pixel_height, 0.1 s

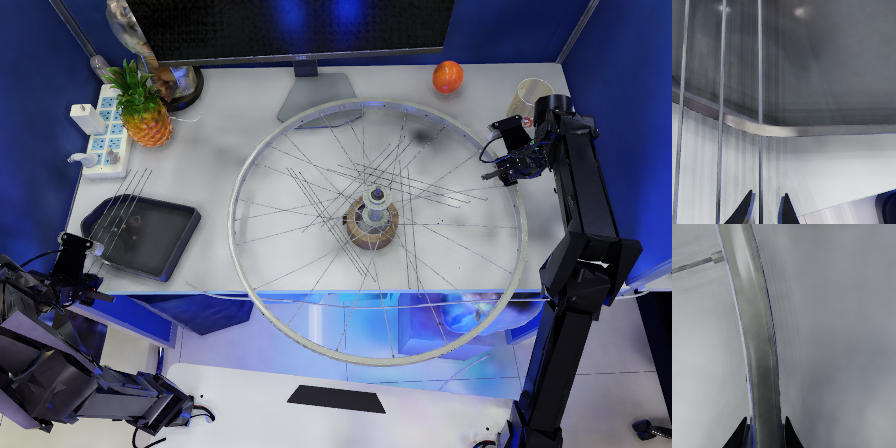R 342 833 485, -10 96 26, 94 1 35, 13. L -508 850 266, 8 86 50, 95 9 -29, 11. Camera 886, -2 91 41, 100 2 0

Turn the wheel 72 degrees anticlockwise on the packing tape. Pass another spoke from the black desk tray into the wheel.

R505175053500500500487 L096279035499499500499
